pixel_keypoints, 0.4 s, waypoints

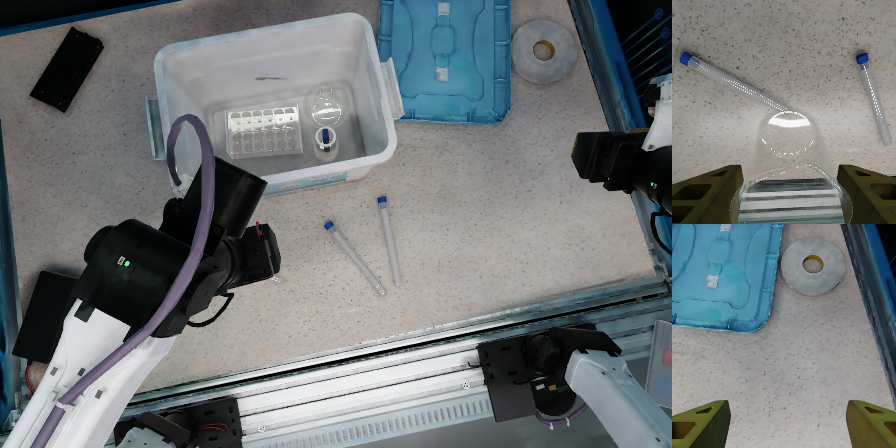R 355 -110 555, -4 -54 84, 100 -6 1, 56. L -120 42 562, 6 3 100, 97 -26 -5, 46. Camera 761, 0 -15 -99

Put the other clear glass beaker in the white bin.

R838437500742376500804371500 L349425426410429443364445442
